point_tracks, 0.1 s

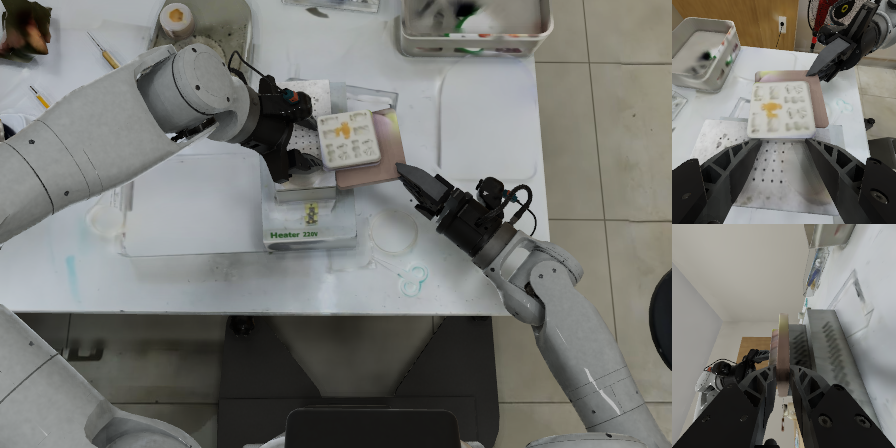R 94 -72 956, -75 -64 17, 0 26 97, 15. L -32 -115 942, 57 14 81, 14 95 -26, 52. Camera 1042, 0 -26 -97
0: (464.9, 227.0, 0.935)
1: (401.7, 170.5, 0.939)
2: (399.5, 178.4, 0.972)
10: (258.6, 122.8, 0.845)
11: (317.5, 168.0, 0.933)
12: (310.7, 121.7, 0.952)

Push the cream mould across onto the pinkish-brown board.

0: (464.9, 227.0, 0.935)
1: (401.2, 172.3, 0.946)
2: (399.9, 176.8, 0.965)
10: (264.1, 121.9, 0.846)
11: (322.2, 166.5, 0.934)
12: (315.4, 121.1, 0.953)
